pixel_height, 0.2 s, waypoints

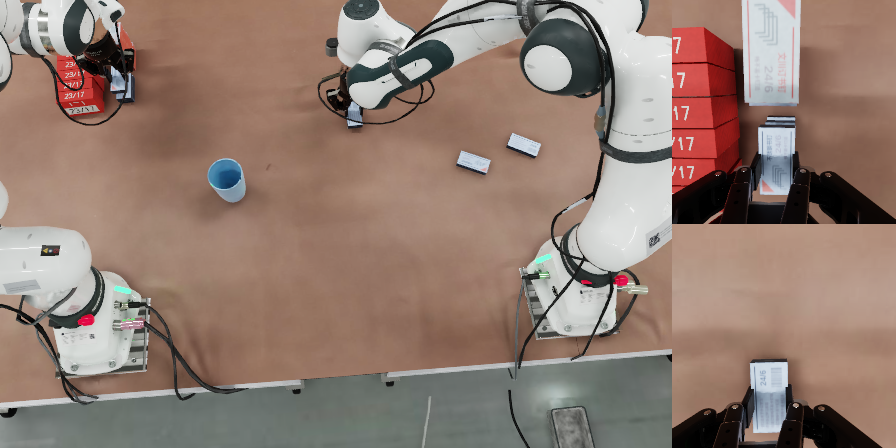R 32 1157 718, -3 100 -2, 99 3 12, 34. L -562 1123 801, -3 100 0, 99 3 12, 35. Camera 1184, -1 94 34, 100 1 0

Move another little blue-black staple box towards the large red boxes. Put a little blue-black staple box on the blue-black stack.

R352112024503501497466 L120080051500500497465
